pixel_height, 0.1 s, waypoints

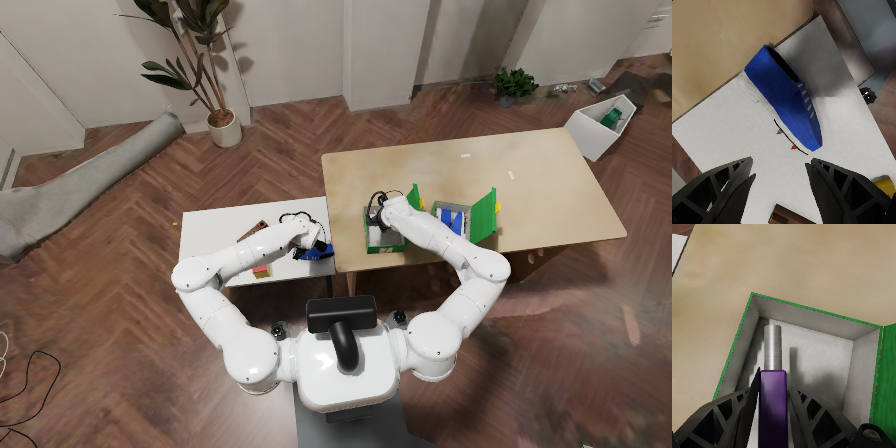R 142 1215 678, -14 91 40, 95 0 32, 20. L -137 1179 565, -5 95 30, -43 25 -87, 39. Camera 1316, -2 88 48, 100 2 0

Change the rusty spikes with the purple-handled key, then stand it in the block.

R379220103500502500480 L306243137501499499501
